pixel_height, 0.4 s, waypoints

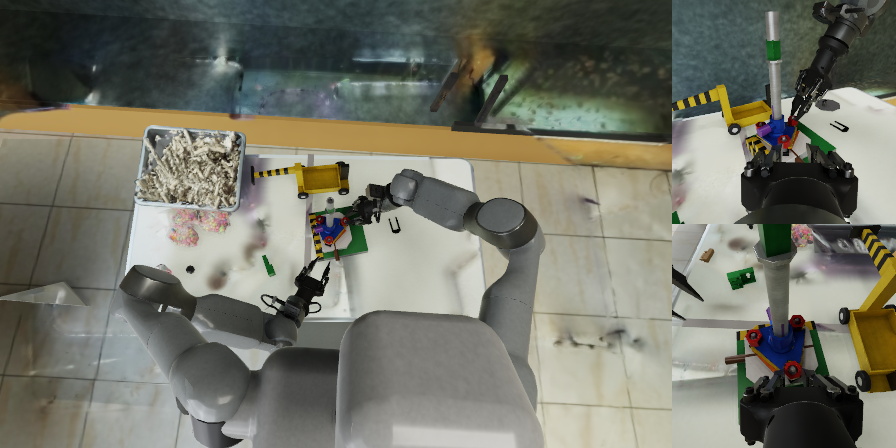R 56 1293 443, -51 86 -3, -6 0 100, 26. L -21 1244 292, 38 43 82, 91 0 -42, 37. Camera 1388, 1 95 31, 100 -1 0

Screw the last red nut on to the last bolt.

R347219095501468499474 L323261145500500500501
